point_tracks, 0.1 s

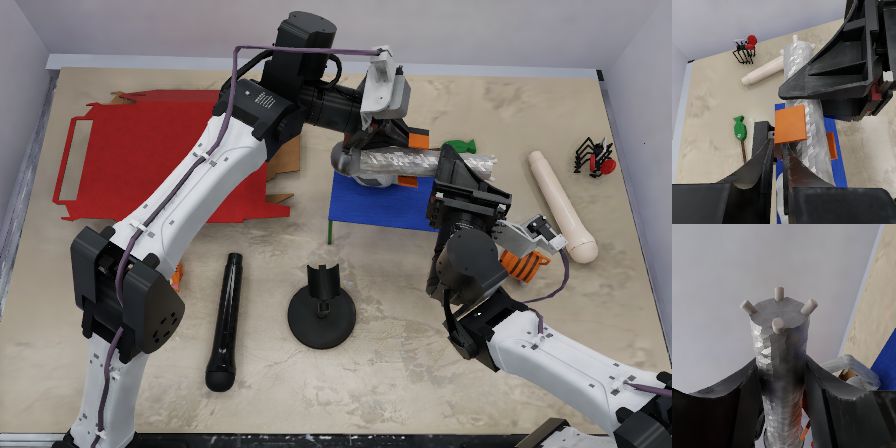R 161 -88 730, 29 -87 40, 5 43 90, 36. L 99 -120 719, 95 20 23, -15 97 -21, 5. Camera 862, 3 -41 -91
0: (432.1, 236.6, 0.682)
1: (453.2, 150.8, 0.705)
2: (447.5, 172.2, 0.755)
10: (324.7, 116.7, 0.691)
11: (406.3, 146.1, 0.716)
12: (408.5, 129.2, 0.721)

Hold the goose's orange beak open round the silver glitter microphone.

0: (434.0, 237.3, 0.691)
1: (454.9, 156.4, 0.722)
2: (450.6, 171.5, 0.757)
10: (326.2, 123.0, 0.691)
11: (408.3, 147.5, 0.718)
12: (410.3, 133.5, 0.720)
